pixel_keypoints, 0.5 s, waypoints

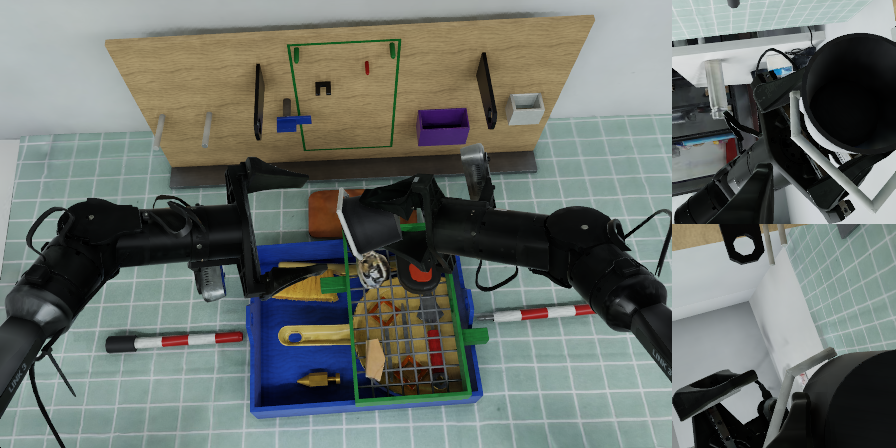R 53 -6 686, -85 -12 51, 30 68 67, 65. L -34 1 646, 92 -7 39, -20 -93 30, 99. Camera 858, -4 -45 -89

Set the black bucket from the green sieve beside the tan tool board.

R643506492539467507548506469 L363512510459426513481576510
